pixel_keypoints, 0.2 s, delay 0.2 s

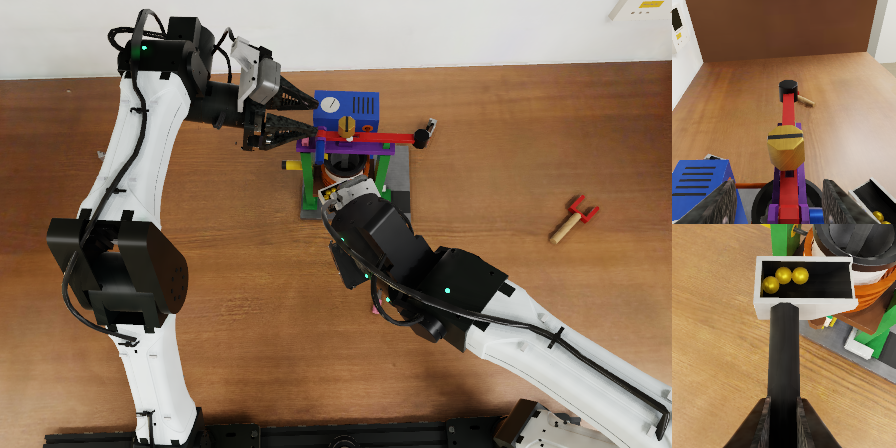R 23 11 626, -30 -28 91, 90 -41 17, 14. L -38 -152 614, 97 9 21, -2 94 -35, 45. Camera 787, 1 -37 -93

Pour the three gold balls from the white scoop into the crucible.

R551537491509507496522498493 L387322500472373498474311501
